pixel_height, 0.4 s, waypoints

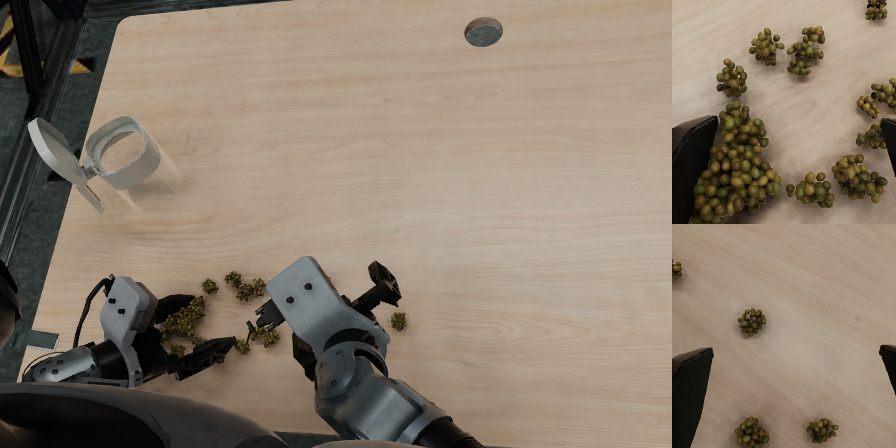R -144 641 236, -22 63 75, 87 -22 44, 82. L -315 699 237, 67 54 52, 70 -21 -68, 82. Camera 718, -21 88 43, 97 23 0

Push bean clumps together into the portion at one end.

R333306074499501501500 L207322019500500500501
